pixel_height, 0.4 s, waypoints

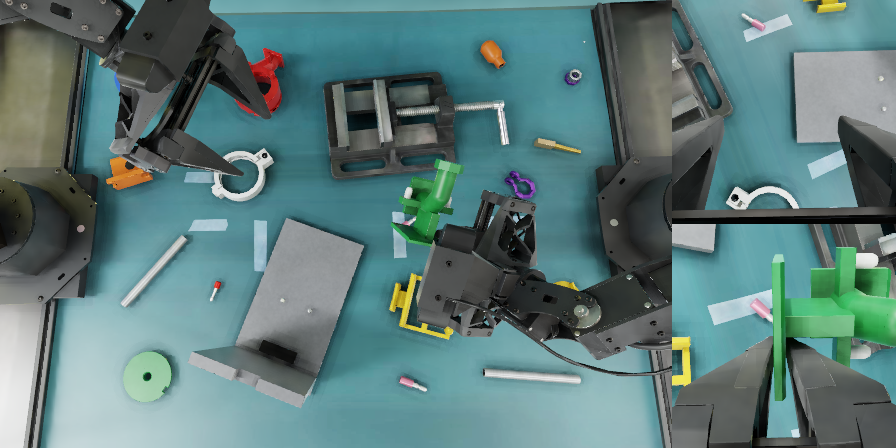R 113 541 106, -42 77 48, 25 -42 87, 5. L -100 433 190, 63 73 -27, -38 -1 -93, 64. Camera 673, -2 97 23, 100 2 0

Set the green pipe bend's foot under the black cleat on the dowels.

R409236161522467499495 L270134230473528496499
